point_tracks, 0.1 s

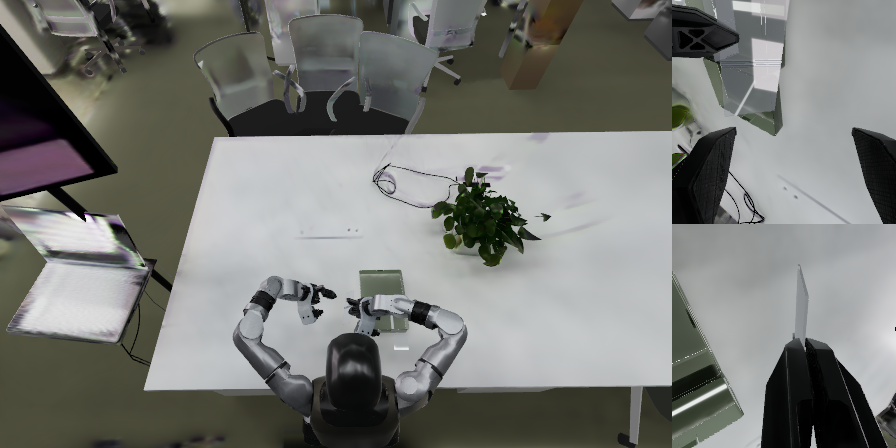R 51 287 1077, -50 33 80, -85 -36 -39, 1. L -34 248 1077, 61 32 72, -78 34 52, 66. Camera 1192, -2 -55 -83
0: (373.4, 307.4, 0.981)
1: (354.3, 313.0, 1.081)
2: (348.9, 311.3, 1.073)
10: (300.1, 293.7, 0.991)
11: (315.7, 302.9, 1.099)
12: (336.0, 297.0, 1.055)

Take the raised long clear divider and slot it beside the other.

0: (375.3, 304.5, 0.977)
1: (361.7, 312.3, 1.081)
2: (356.2, 310.5, 1.077)
10: (300.1, 293.7, 0.991)
11: (315.6, 302.9, 1.099)
12: (336.1, 297.0, 1.055)
